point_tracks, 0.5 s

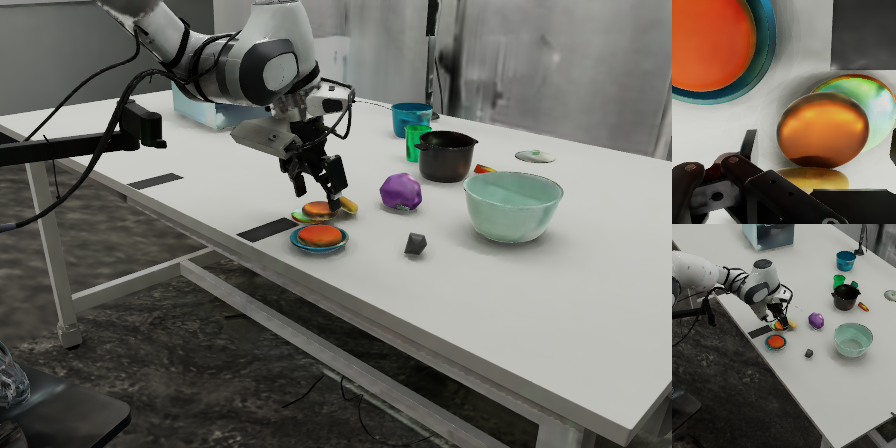R -32 -37 1083, 16 84 52, -67 -30 68, 87. Camera 430, 0 -92 -40
0: (305.2, 140.6, 1.020)
1: (338.5, 211.5, 1.046)
2: (298.9, 194.6, 1.119)

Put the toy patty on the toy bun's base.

0: (308.3, 146.9, 1.030)
1: (340.4, 217.4, 1.055)
2: (301.6, 200.1, 1.129)
